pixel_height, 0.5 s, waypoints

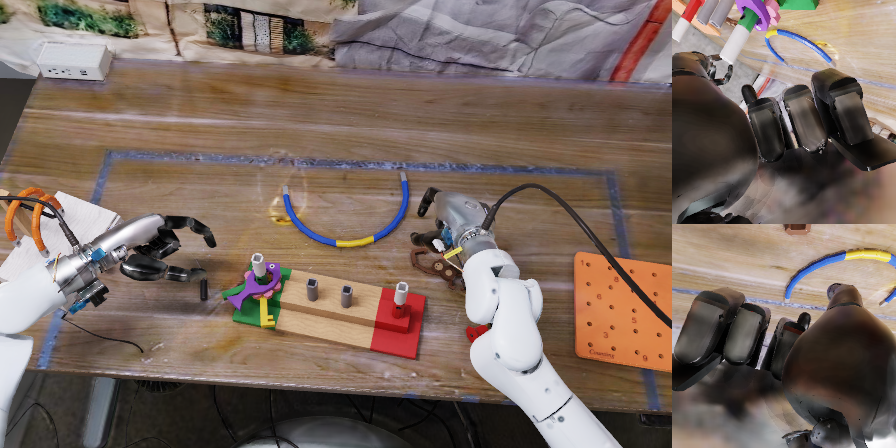R 143 973 582, -43 85 29, -36 13 -92, 32, tips -2 -140 244, -2 -183 244, 9 -146 145, 33 -145 138, 48 -147 128. L -210 930 494, 85 49 -17, 20 -1 98, 41, tips -40 144 233, -38 195 233, -13 155 133, 7 158 128, 24 168 121. Camera 1105, 0 86 52, 100 0 0

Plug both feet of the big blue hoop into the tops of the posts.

R342234044471470444503i500500500 L205259175500500500503t500501500i500500500m500500500l500500500
